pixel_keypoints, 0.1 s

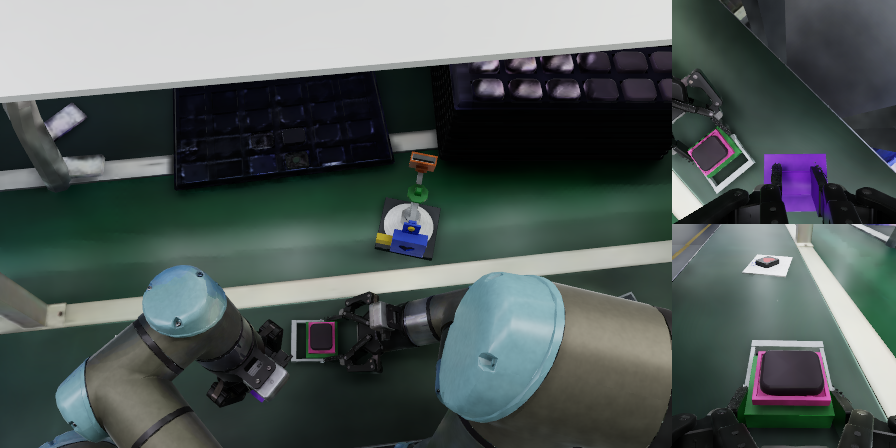R -7 212 1016, -81 26 53, -2 -90 43, 67. L -113 230 834, 16 50 85, -61 73 -31, 26. Camera 1024, 0 -43 -90

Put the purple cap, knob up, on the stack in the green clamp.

R552656500497704502496642498 L428662555448712550458680547
